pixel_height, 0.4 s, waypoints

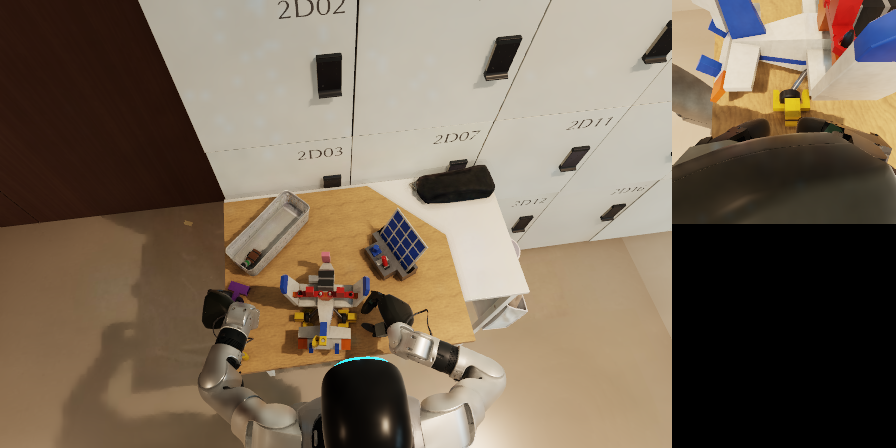R 66 1050 299, -76 65 2, 3 0 100, 22, tips -29 69 130, -28 97 125, -56 43 54. L -267 1084 360, 16 86 48, -94 0 33, 13, tips 6 75 128, 2 92 130, 43 42 58. Camera 1115, 0 88 47, 100 0 0

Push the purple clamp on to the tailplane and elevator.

R365318065500501500506t500501500i500499500 L233297039500499500487i500500500
